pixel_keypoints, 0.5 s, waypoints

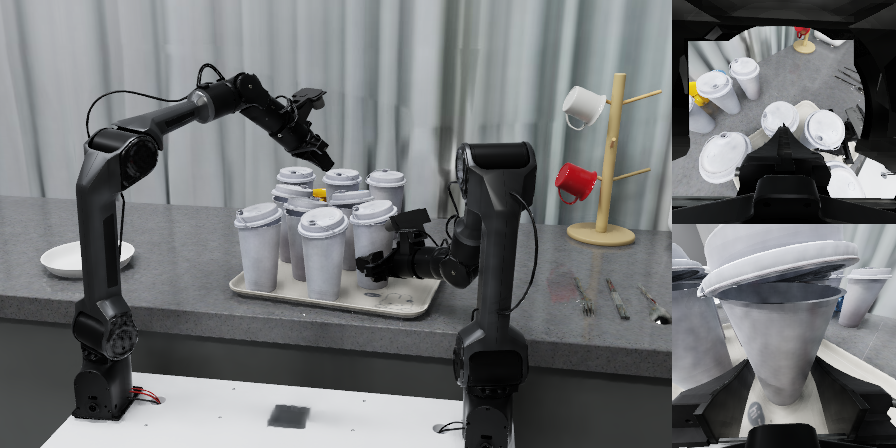R 76 67 1314, -62 -1 78, 77 -18 61, 68. L -22 -119 1323, 65 51 57, 54 22 -81, 0. Camera 513, 0 -95 -30

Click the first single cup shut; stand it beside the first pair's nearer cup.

R584556498523559499555544497 L491379459536438460530435460
